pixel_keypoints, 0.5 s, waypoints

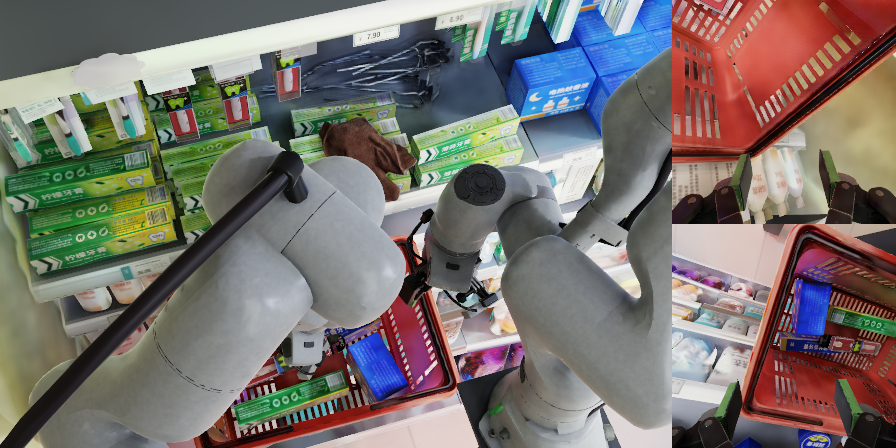R 162 113 1456, -11 50 86, -80 47 -37, 84. L -187 193 1455, -68 30 67, -38 64 -67, 63. Camera 1250, 0 -49 -87

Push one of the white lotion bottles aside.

R608548501614576499571617501 L401655489335664489376618493
